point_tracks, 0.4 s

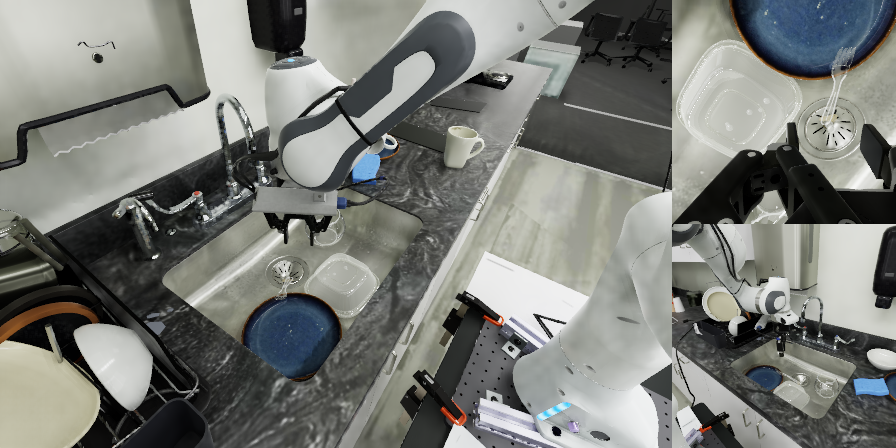R -77 31 687, -5 75 66, -100 -7 0, 50. Camera 543, 5 -75 -66
0: (297.9, 192.4, 0.608)
1: (315.9, 239.9, 0.687)
2: (282.8, 237.7, 0.687)

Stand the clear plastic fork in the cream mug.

0: (276.0, 237.7, 0.640)
1: (295.9, 278.6, 0.718)
2: (264.3, 276.0, 0.720)
